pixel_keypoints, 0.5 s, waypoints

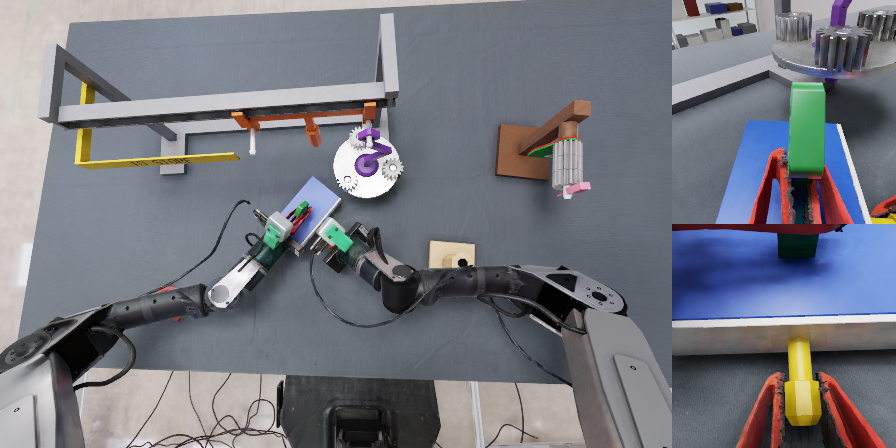R -12 24 710, -54 -40 74, 65 -75 7, 15. L -66 -29 667, 62 -72 30, 77 63 -9, 10. Camera 717, -7 -15 -99

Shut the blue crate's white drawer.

R523554501482530498501498501 L435548502484499499466475506
